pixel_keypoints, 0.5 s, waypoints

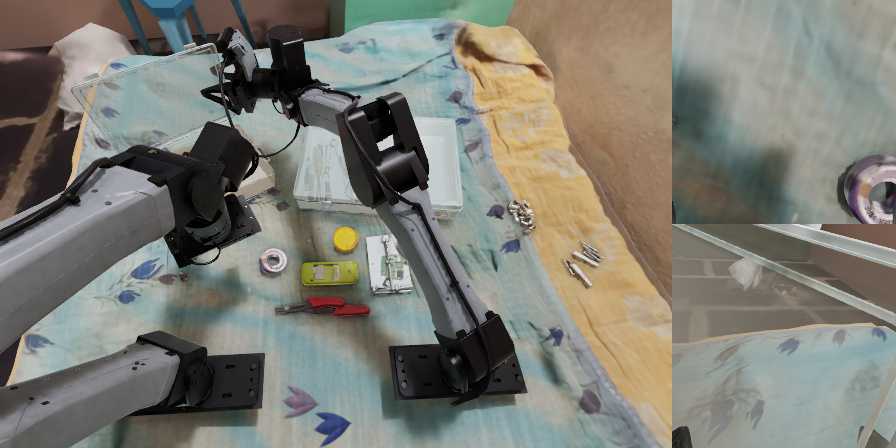R -254 -292 644, -99 -9 12, 13 -91 40, 61. L -203 23 535, -24 24 94, 85 -42 32, 83. Camera 603, 1 -49 -87

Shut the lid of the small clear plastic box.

R434278433374314467378249426 L297483416364493437292533437
